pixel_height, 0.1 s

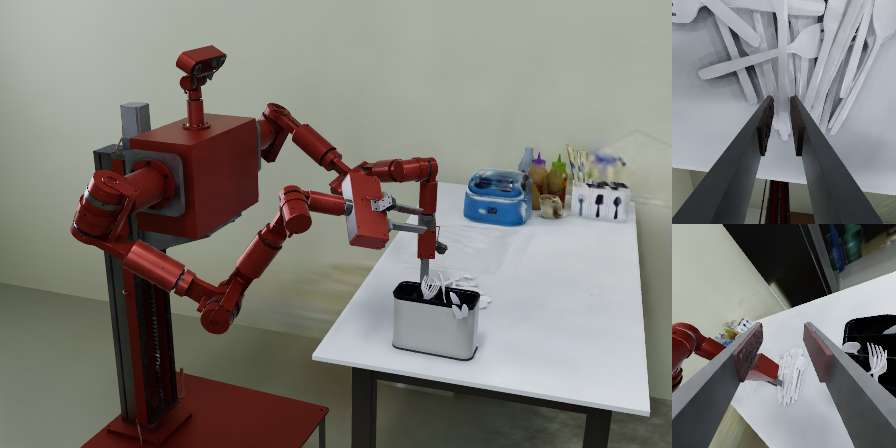R 181 594 1650, 91 28 32, 10 58 -81, 41. L 225 836 1861, -1 100 0, -9 0 -100, 16. Base. Camera 870, 0 34 94, 100 0 0

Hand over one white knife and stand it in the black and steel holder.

R418220276500500500499 L424282032500500500498 B500500500
